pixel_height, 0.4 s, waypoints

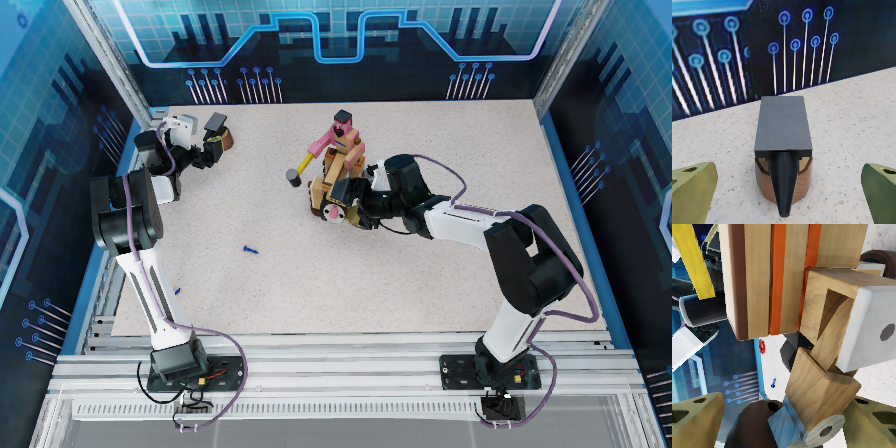R -11 800 504, -86 43 27, 42 90 -9, 64. L -359 837 744, 37 24 90, 92 0 -38, 79. Camera 933, -2 87 49, 100 2 0

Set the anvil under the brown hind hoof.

R338204133500500500501 L208132088498498500501
